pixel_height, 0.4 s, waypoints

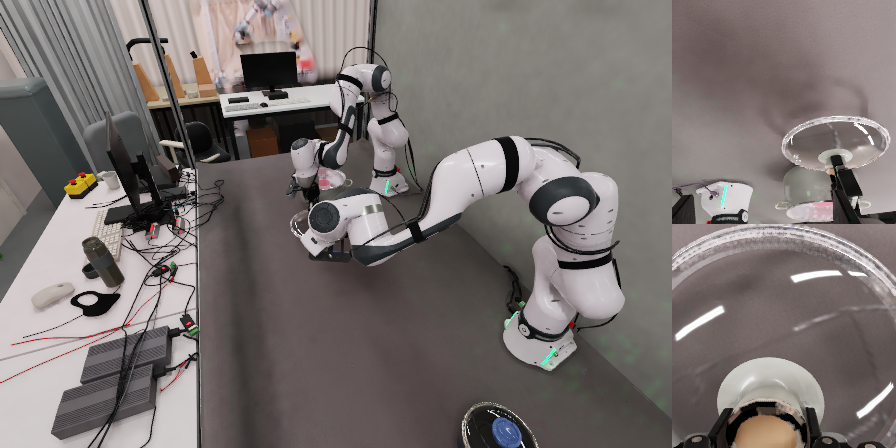R -87 831 1141, 15 99 0, 9 -1 100, 50. L 0 655 800, 7 71 70, -100 1 9, 88. Camera 950, 0 61 79, 100 0 0

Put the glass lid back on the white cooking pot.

R318190235499500498460 L337234295500500500501
